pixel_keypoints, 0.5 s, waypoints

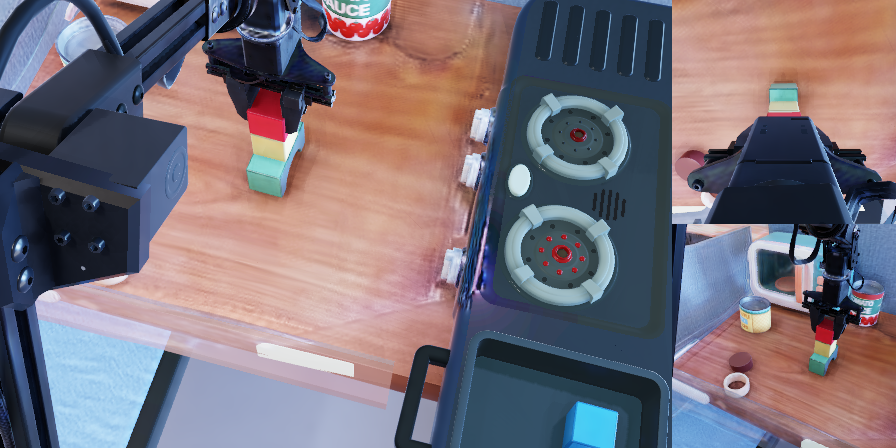R -50 -92 655, 0 48 88, 95 28 -15, 30. Camera 611, 0 -49 -87

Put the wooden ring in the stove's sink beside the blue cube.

R425159500392305503483343497
